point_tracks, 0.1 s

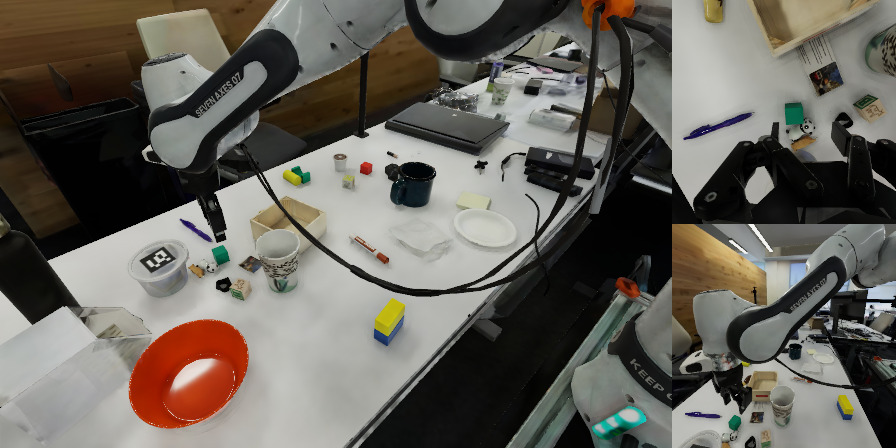R -259 11 748, 1 76 65, 50 55 -66, 63. Camera 572, -1 -78 -63
0: (202.1, 182.6, 0.671)
1: (211.4, 218.7, 0.776)
2: (222.1, 240.4, 0.721)

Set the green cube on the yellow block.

0: (200.9, 197.6, 0.704)
1: (208.3, 231.9, 0.806)
2: (221.1, 252.1, 0.752)
